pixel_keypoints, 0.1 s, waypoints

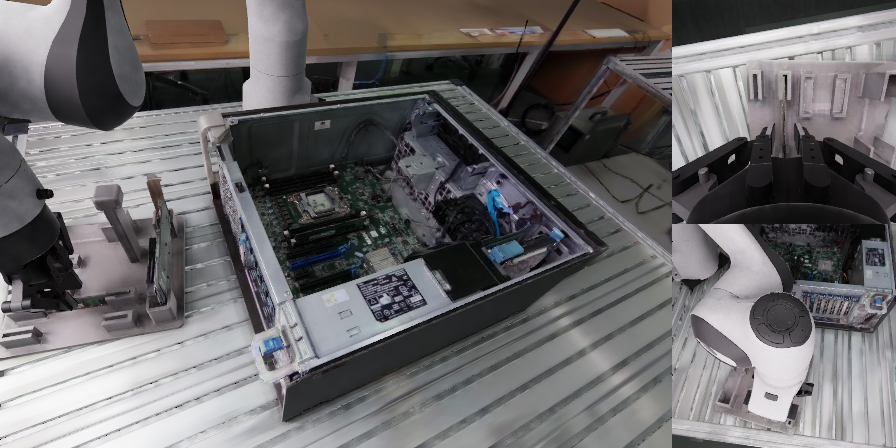R -345 85 438, -14 64 75, -26 -76 60, 24. Camera 492, 15 -64 -75

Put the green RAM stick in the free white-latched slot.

R184520522232630514239581519
